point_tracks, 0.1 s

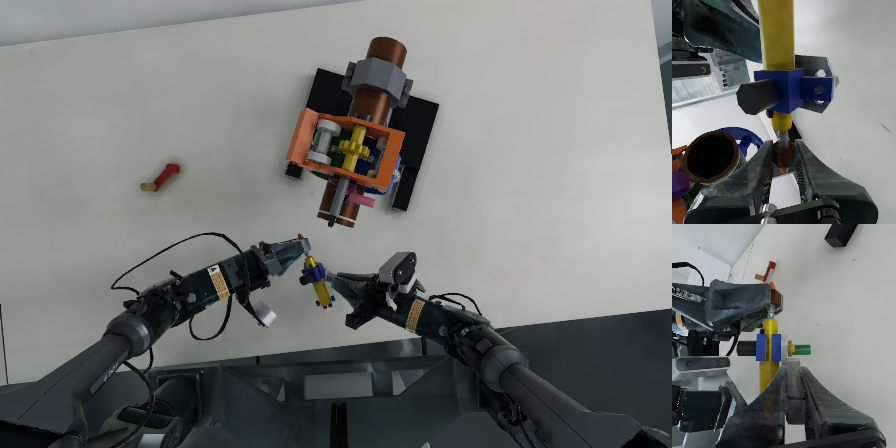R 9 102 606, -84 -28 47, 54 -30 78, 12. L -63 39 595, 85 -36 37, -40 1 92, 21. Camera 696, -1 -2 -100
0: (403.9, 308.4, 0.550)
1: (336.2, 285.3, 0.594)
2: (345.7, 277.6, 0.619)
10: (233.3, 275.1, 0.550)
11: (296.6, 245.8, 0.613)
12: (303.7, 247.0, 0.576)

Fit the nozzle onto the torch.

0: (403.9, 308.5, 0.550)
1: (338.0, 284.0, 0.599)
2: (344.0, 279.1, 0.614)
10: (234.2, 276.5, 0.549)
11: (299.2, 247.7, 0.604)
12: (302.6, 248.2, 0.586)
